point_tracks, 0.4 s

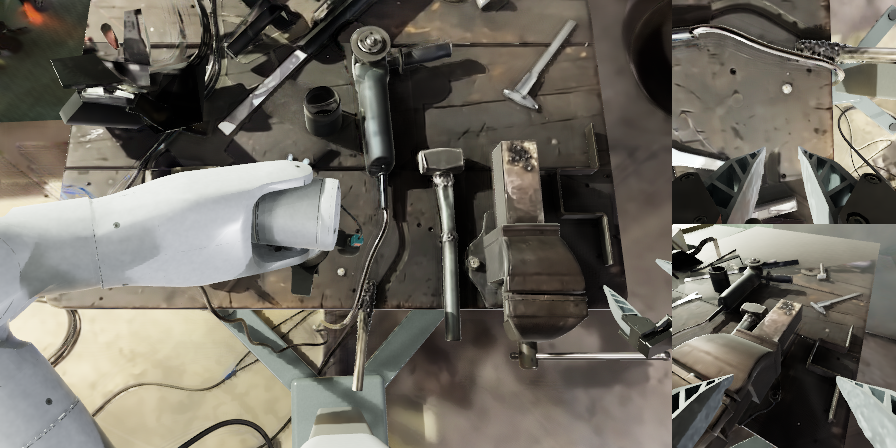R 402 73 689, -33 -56 76, 91 -41 10, 82. L -44 48 795, 2 23 97, -9 97 -23, 27. Camera 888, 0 -26 -97
0: (717.6, 345.3, 0.598)
1: (604.5, 295.0, 0.684)
2: (669.4, 263.0, 0.694)
10: (300.4, 239.4, 0.678)
11: (305.9, 270.1, 0.790)
12: (308.9, 240.3, 0.800)

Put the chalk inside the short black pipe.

10: (344.9, 249.7, 0.716)
11: (340.1, 279.1, 0.827)
12: (346.4, 250.9, 0.838)
